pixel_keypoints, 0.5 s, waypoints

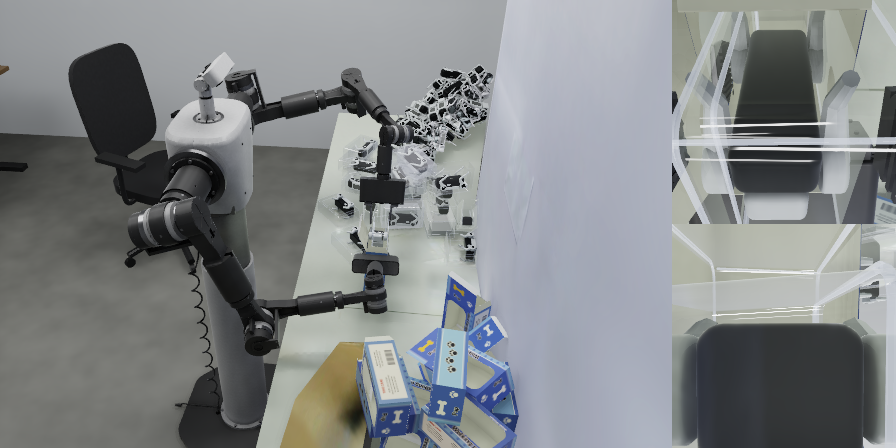R 135 106 1974, 9 -20 97, -99 -6 8, 69. L 146 -11 1949, -5 97 25, 99 7 -9, 53. Camera 1329, 0 -83 -56

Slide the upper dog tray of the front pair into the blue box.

R539562500552549500528546500 L546444502549498503539497501
